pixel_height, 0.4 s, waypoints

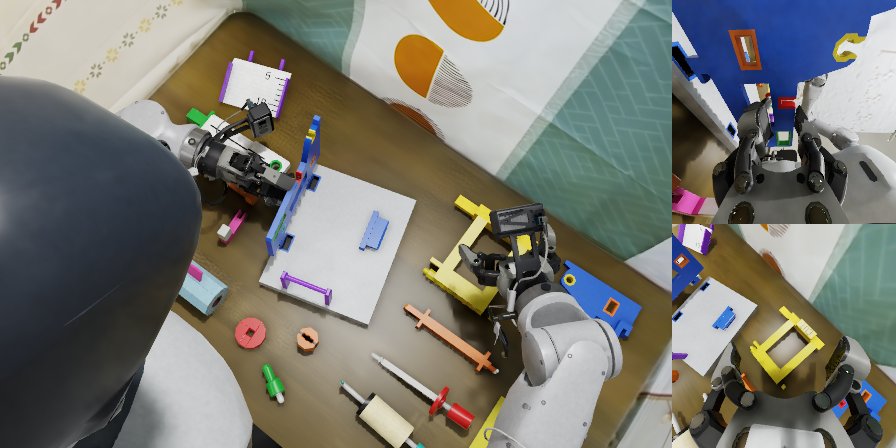R 249 954 316, -16 57 81, 98 0 19, 121. L -78 983 412, 93 4 -37, 4 -100 -2, 29. Camera 1105, 0 94 33, 100 0 0

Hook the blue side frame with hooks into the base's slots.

R501239150499500500500 L292187116499499497471
